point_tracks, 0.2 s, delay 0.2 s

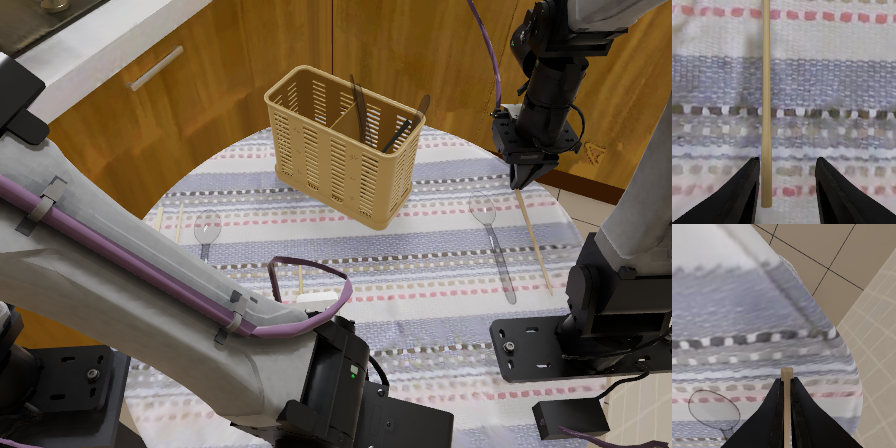R 266 -62 706, 0 68 73, 100 -3 3, 4. L -19 176 529, 0 17 99, 100 -9 1, 36. Camera 553, 0 -59 -80
0: (543.9, 111.6, 0.618)
1: (510.0, 181.6, 0.705)
2: (526.1, 181.1, 0.706)
10: (313.0, 406.9, 0.411)
11: (343.9, 382.2, 0.529)
12: (292.9, 387.1, 0.529)

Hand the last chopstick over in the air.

0: (544.7, 116.9, 0.621)
1: (513.1, 186.6, 0.707)
2: (526.5, 186.0, 0.708)
10: (303.0, 407.8, 0.425)
11: (329.1, 377.5, 0.546)
12: (279.2, 382.2, 0.542)
